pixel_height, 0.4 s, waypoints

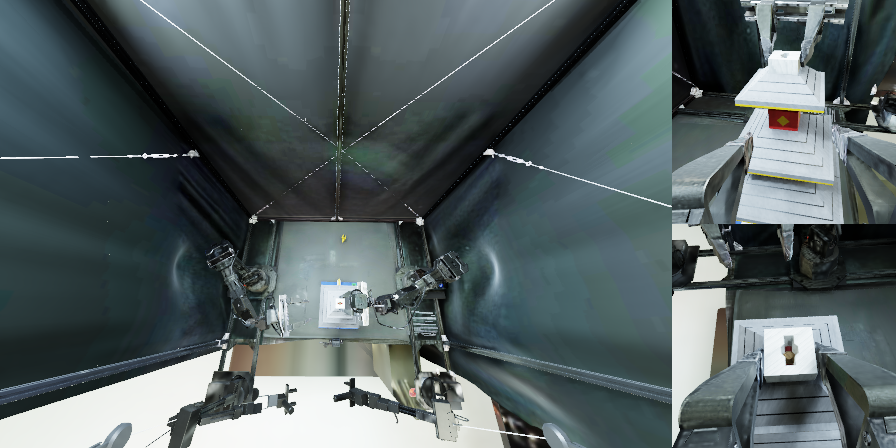R 33 829 40, -87 50 2, 2 0 100, 36. L -104 852 15, 98 4 18, 18 -4 -98, 60. Camera 1234, 1 90 43, 100 -1 0

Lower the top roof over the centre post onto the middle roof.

R342303395500501500486 L308310383500500499501
